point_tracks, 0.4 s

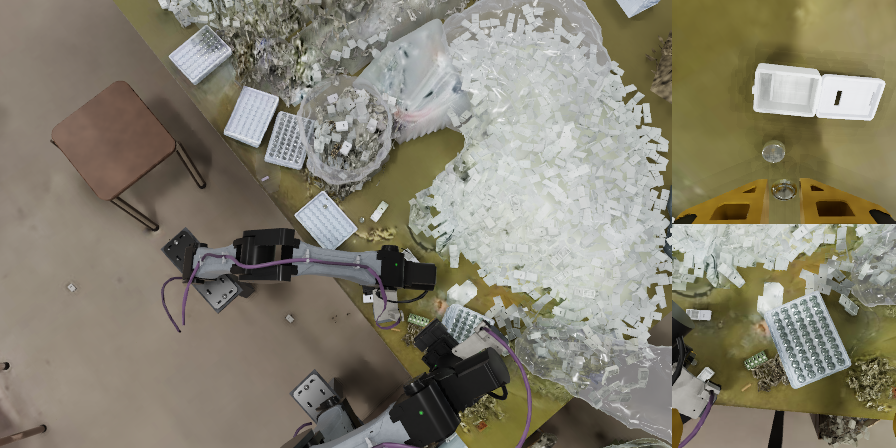R 223 225 1012, 36 -19 91, 69 71 -13, 93. L 100 132 1323, -1 18 98, -99 16 -4, 10. Camera 1357, 0 -19 -98
0: (448.4, 379.1, 0.903)
1: (438.1, 326.3, 1.019)
2: (483.4, 373.0, 1.005)
10: (383.4, 275.6, 1.205)
11: (372.5, 281.2, 1.322)
12: (384.9, 279.1, 1.323)

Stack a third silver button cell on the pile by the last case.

0: (448.3, 379.1, 0.903)
1: (438.0, 326.3, 1.019)
2: (483.3, 373.0, 1.005)
10: (385.4, 277.6, 1.197)
11: (376.0, 282.8, 1.315)
12: (386.5, 281.2, 1.316)
